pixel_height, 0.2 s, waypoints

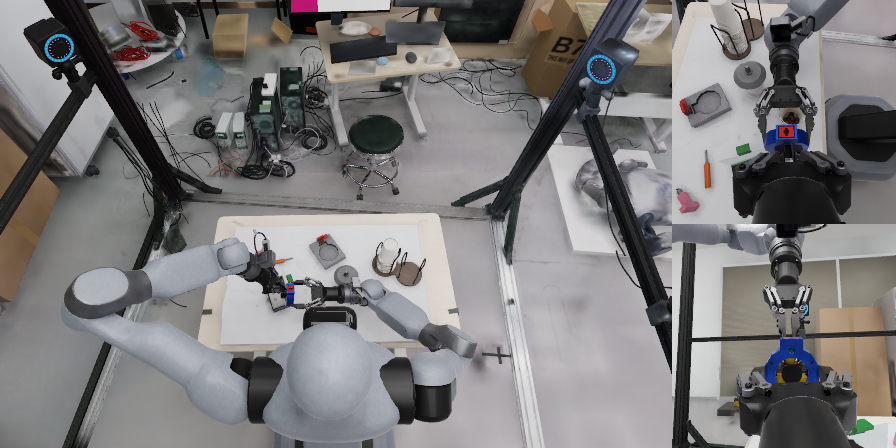R -164 1263 520, -98 -20 -8, -9 1 100, 76. L -174 1224 517, 39 92 4, 10 0 -100, 11. Camera 1459, 0 84 54, 100 0 0

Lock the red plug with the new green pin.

R288295199500499501459 L283291237500501499501
